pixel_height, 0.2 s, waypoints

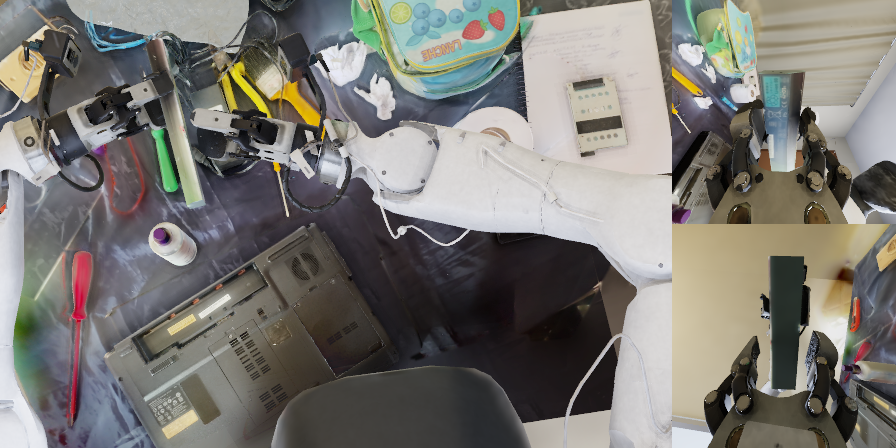R -161 960 288, -98 -8 21, -7 100 7, 67. L -203 956 329, 89 5 46, 8 -100 -5, 47. Camera 1286, 0 99 17, 100 0 0

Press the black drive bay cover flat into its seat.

R193124325500500500501 L165090330500500500473
